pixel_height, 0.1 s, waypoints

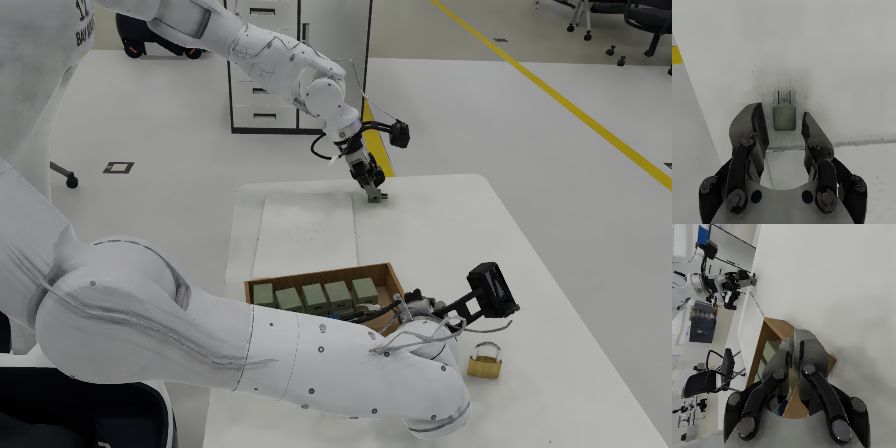R 133 540 589, 18 39 90, 44 79 -43, 0. L 84 583 1014, 44 90 -2, -4 -1 -100, 43. Camera 612, 0 55 83, 100 0 0

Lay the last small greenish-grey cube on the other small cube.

R421311065498500502500 L374190027501500501469
